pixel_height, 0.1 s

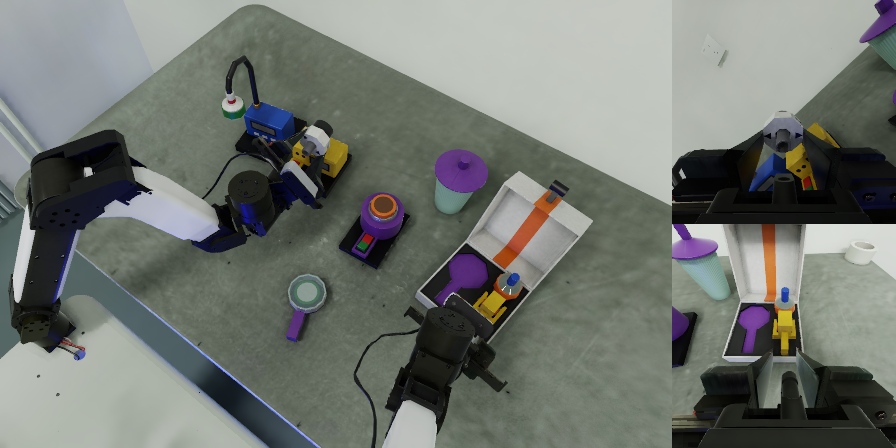R 213 750 238, 53 64 55, 72 0 -70, 30. L -44 687 561, 49 0 87, 58 75 -33, 52. Camera 821, 0 87 50, 100 0 0

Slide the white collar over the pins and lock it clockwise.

R469330070500500500501 L311146132500499502489
